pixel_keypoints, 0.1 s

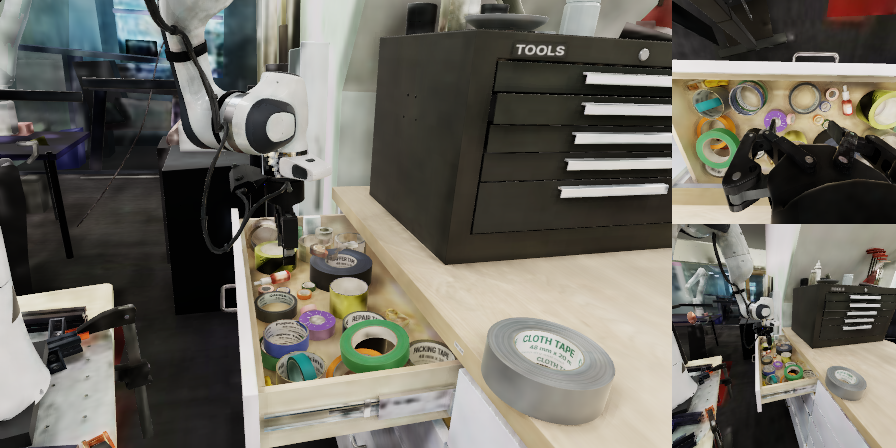R -101 63 883, -2 94 35, -23 -35 91, 87. Camera 355, 5 -94 -35

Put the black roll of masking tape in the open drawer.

R444459486449564486442530487
